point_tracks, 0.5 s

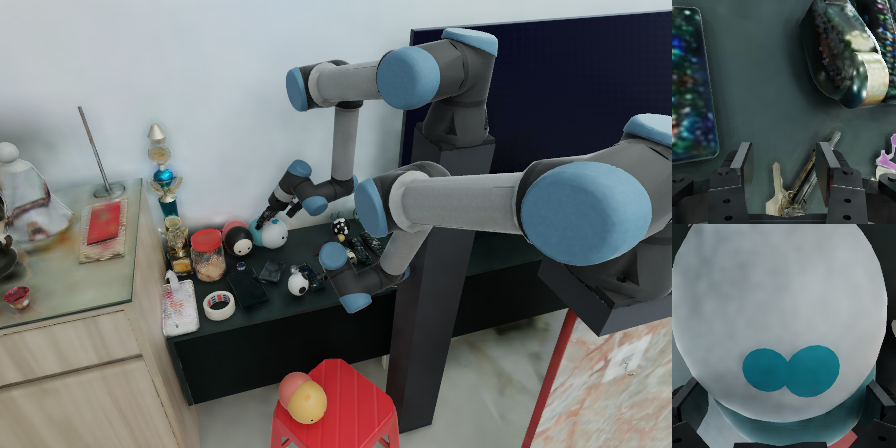R -270 -2 1683, -53 65 55, -36 42 -84, 85. L 4 163 1484, 5 28 96, 90 -43 8, 38. Camera 1212, 0 -81 -59
0: (278.5, 201.8, 1.617)
1: (270.5, 217.7, 1.726)
2: (256.7, 229.4, 1.639)
10: (335.6, 266.7, 1.368)
11: (345.2, 269.5, 1.486)
12: (329.4, 277.2, 1.481)

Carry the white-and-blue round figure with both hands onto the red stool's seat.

0: (281.7, 199.7, 1.608)
1: (276.7, 218.0, 1.717)
2: (265.7, 231.5, 1.629)
10: (335.7, 266.7, 1.369)
11: (345.2, 269.5, 1.486)
12: (329.5, 277.2, 1.481)
